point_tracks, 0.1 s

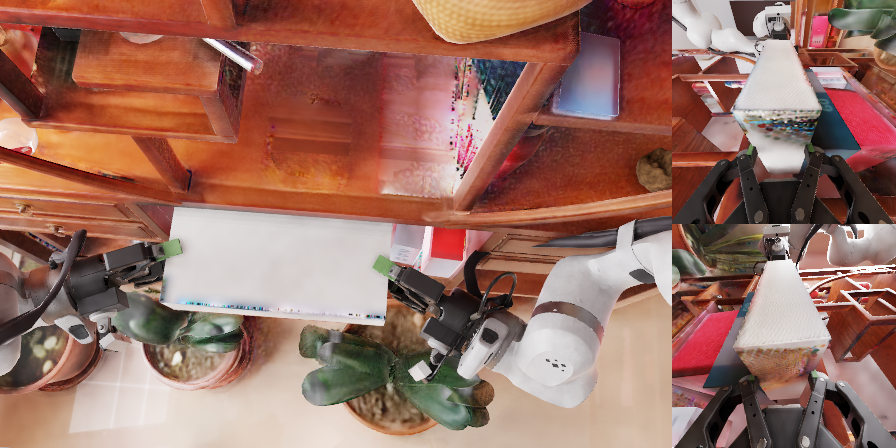R 61 68 996, -86 -49 14, 1 -28 -96, 72. L -233 44 1005, 95 -30 7, 2 27 96, 71. Camera 1291, 0 -27 -96
0: (446.5, 309.2, 0.980)
1: (374.7, 274.8, 1.040)
2: (378.7, 262.0, 0.952)
10: (107.0, 276.9, 0.997)
11: (190.5, 259.7, 1.049)
12: (176.2, 245.7, 0.961)

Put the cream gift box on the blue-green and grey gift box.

0: (444.8, 315.2, 0.984)
1: (374.7, 277.1, 1.025)
2: (376.7, 270.7, 0.976)
10: (107.0, 282.7, 0.999)
11: (187.6, 263.1, 1.034)
12: (180.1, 255.6, 0.983)
